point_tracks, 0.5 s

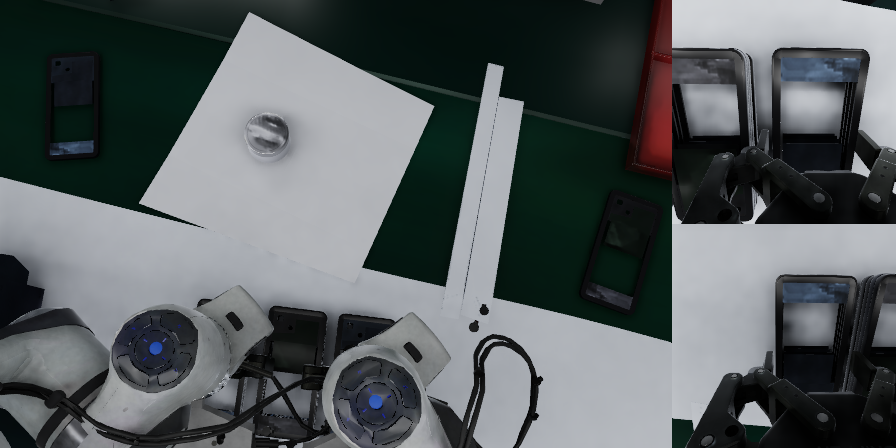R 32 200 835, 1 19 98, -99 -11 3, 82. L -155 185 867, -1 24 97, -99 -12 2, 88. Camera 898, 0 -21 -98
0: (363.9, 385.5, 0.718)
1: (400.7, 384.8, 0.834)
2: (321.4, 375.6, 0.837)
10: (202.6, 359.7, 0.751)
11: (179.3, 358.5, 0.868)
12: (259.9, 368.2, 0.866)

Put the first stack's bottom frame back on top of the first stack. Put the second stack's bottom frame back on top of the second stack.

0: (405.0, 368.4, 0.694)
1: (435.9, 373.8, 0.810)
2: (354.7, 361.4, 0.813)
10: (197.3, 361.2, 0.732)
11: (177.1, 360.0, 0.850)
12: (254.6, 369.5, 0.847)
